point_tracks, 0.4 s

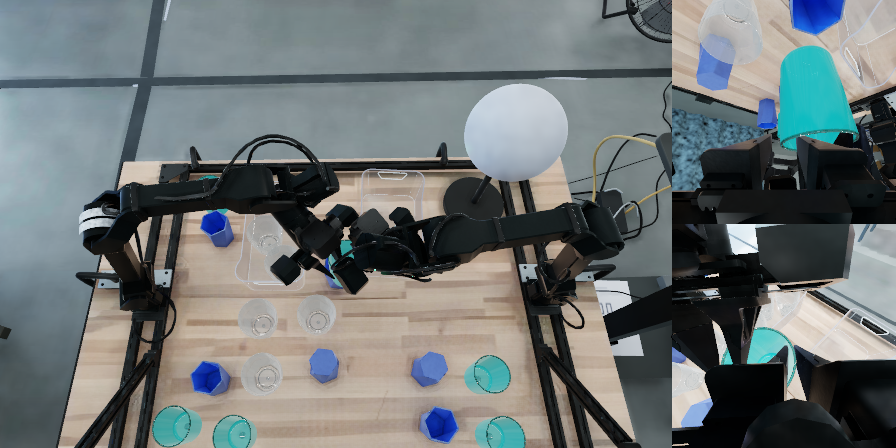R 41 42 852, -51 -9 86, 70 -63 35, 6. L -2 87 829, 54 73 42, 70 -67 26, 24. Camera 1018, -1 -43 -90
0: (394.6, 254.2, 0.750)
1: (352.2, 249.3, 0.848)
2: (361.1, 240.9, 0.857)
10: (299.5, 224.0, 0.778)
11: (343.2, 261.3, 0.835)
12: (327.1, 277.3, 0.824)

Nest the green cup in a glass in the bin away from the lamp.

0: (394.4, 254.5, 0.750)
1: (353.2, 248.6, 0.849)
2: (360.1, 242.2, 0.856)
10: (301.1, 225.6, 0.781)
11: (340.0, 267.2, 0.835)
12: (332.8, 274.4, 0.829)
